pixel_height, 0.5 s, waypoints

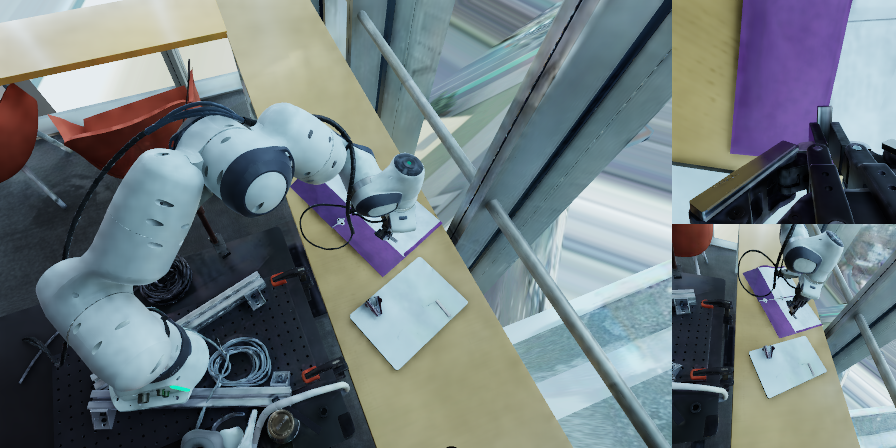R 158 1014 564, -1 100 4, 63 -3 78, 10. Camera 1107, 0 86 51, 100 0 0

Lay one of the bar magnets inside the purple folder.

R385226028495500499490
